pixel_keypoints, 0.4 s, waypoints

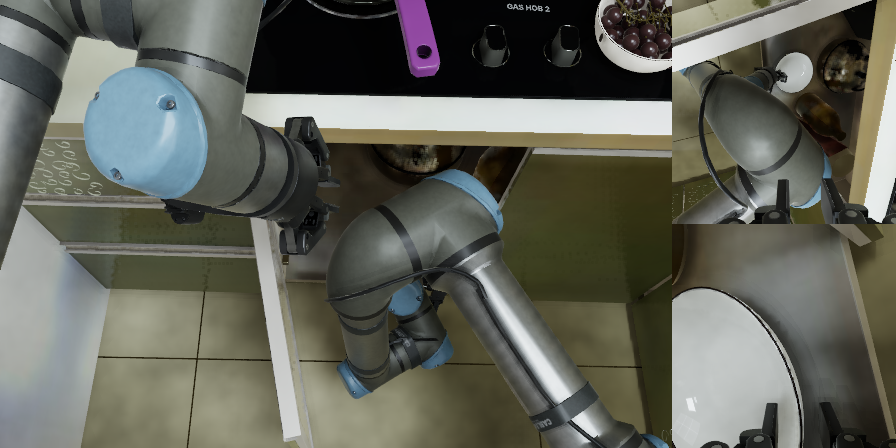R 167 84 1455, 17 -13 98, -25 95 17, 30. L -9 -31 675, 35 8 93, 4 -100 7, 24. Camera 694, 0 -41 -91

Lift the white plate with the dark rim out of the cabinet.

R569570502575537501569571502 L448502501495434486491487507
